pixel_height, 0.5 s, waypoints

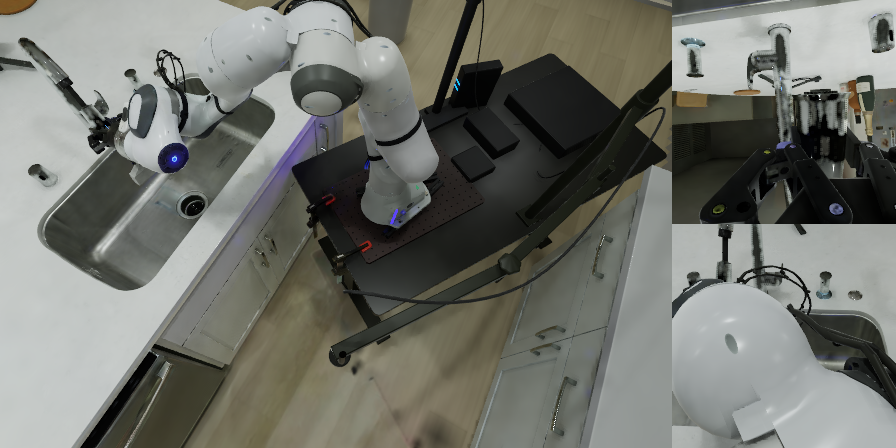R -605 790 657, -77 34 54, -59 -5 -81, 41. Camera 1230, 0 90 43, 100 0 0

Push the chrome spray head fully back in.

R080102512497499499460
